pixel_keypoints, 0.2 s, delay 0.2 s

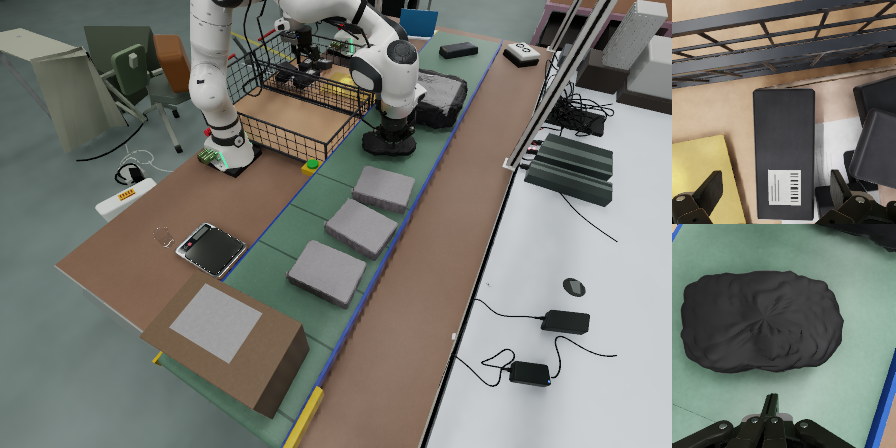R 191 -262 1013, 17 36 92, 98 -1 -18, 0. L -143 -765 1490, 2 61 79, -81 -46 38, 90. Camera 872, -1 -60 -80

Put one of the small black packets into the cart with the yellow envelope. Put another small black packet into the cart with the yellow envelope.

R557346500 L471214483464250485482260485
